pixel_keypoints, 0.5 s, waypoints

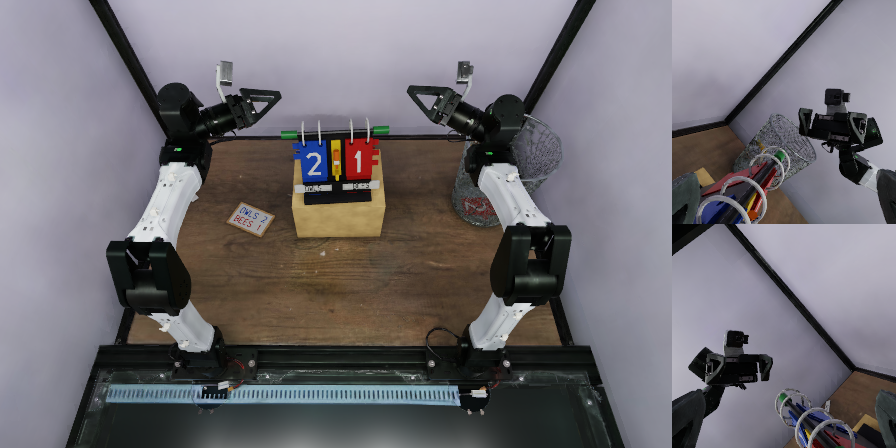R 165 -276 776, -87 -49 9, 24 -26 93, 93. L -134 -260 773, 90 -40 17, 27 20 -94, 92. Camera 959, -1 -52 -86

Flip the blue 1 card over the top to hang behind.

done
